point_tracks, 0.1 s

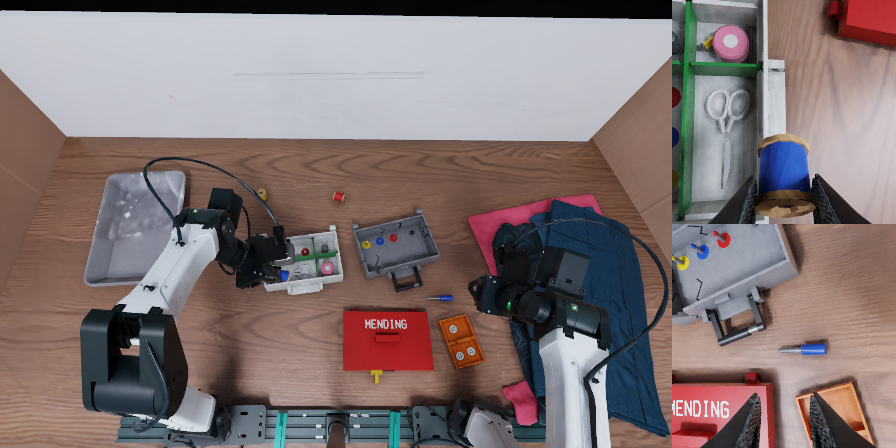R 285 129 723, -24 -4 97, 95 19 25, 22. L -131 109 784, 52 42 74, 14 82 -56, 25. Camera 876, 1 -45 -89
0: (521.7, 303.2, 0.607)
1: (468.4, 286.5, 0.718)
2: (486.3, 289.5, 0.728)
10: (236.4, 253.9, 0.695)
11: (276.8, 283.0, 0.771)
12: (275.9, 264.6, 0.796)

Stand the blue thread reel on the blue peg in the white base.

0: (521.7, 303.2, 0.607)
1: (468.3, 286.4, 0.718)
2: (486.2, 289.4, 0.728)
10: (248.9, 236.8, 0.701)
11: (275.6, 269.3, 0.789)
12: (274.9, 253.9, 0.810)
